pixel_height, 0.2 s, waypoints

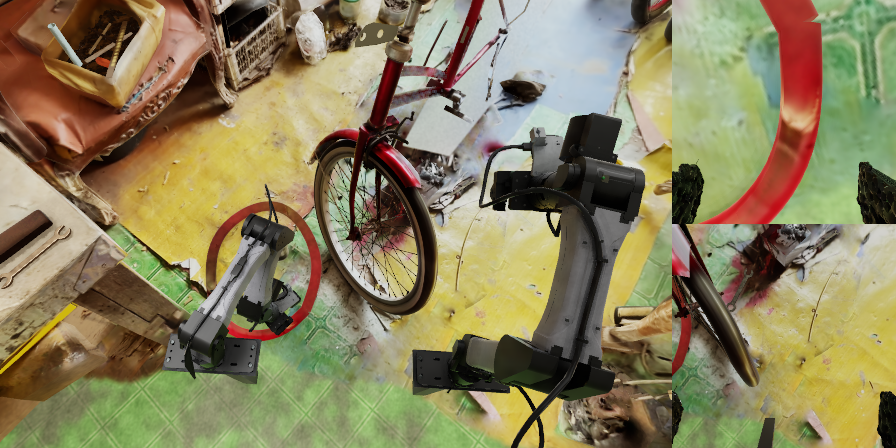R 346 626 384, 3 87 49, 100 -1 -4, 94. L -175 1284 320, 18 97 17, 67 0 -74, 76. Camera 1424, 1 89 45, 100 -1 0

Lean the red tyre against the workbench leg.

L282317124499503499499
